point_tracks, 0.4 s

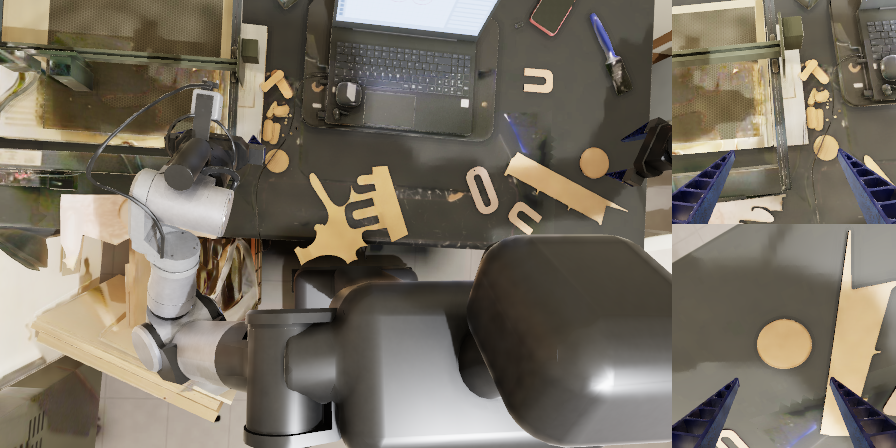R 674 -158 975, -9 0 100, -44 90 -4, 91. L -212 -172 780, -1 -55 83, 99 12 10, 103. Camera 992, 9 -1 -100
0: (662.8, 148.2, 0.855)
1: (627.8, 137.1, 0.977)
2: (608.8, 178.5, 0.972)
10: (209.7, 160.7, 0.680)
11: (257.5, 138.5, 0.786)
12: (191.9, 129.5, 0.774)

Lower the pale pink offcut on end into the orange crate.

0: (662.9, 148.3, 0.855)
1: (628.0, 137.0, 0.977)
2: (608.8, 178.7, 0.972)
10: (183.5, 191.9, 0.732)
11: (207.9, 151.5, 0.832)
12: (150.2, 176.4, 0.816)
